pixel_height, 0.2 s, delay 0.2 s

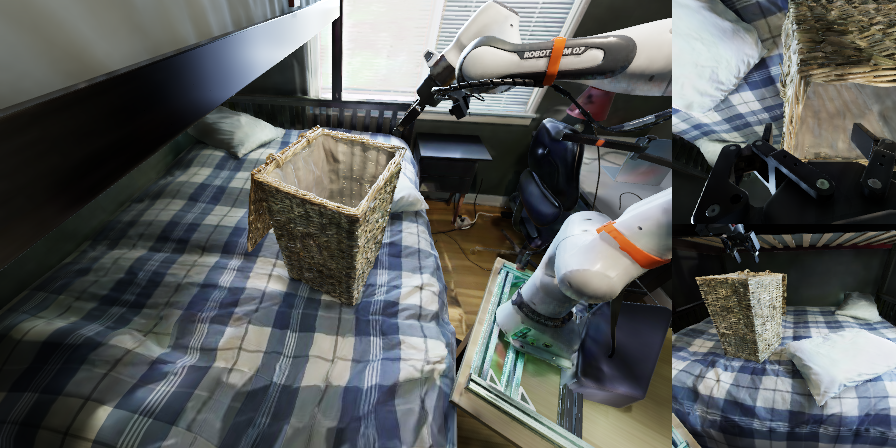R 189 346 787, -47 85 22, -44 -1 -90, 84. Camera 906, 0 68 73, 100 0 0

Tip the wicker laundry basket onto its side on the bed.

R391125565503503505500
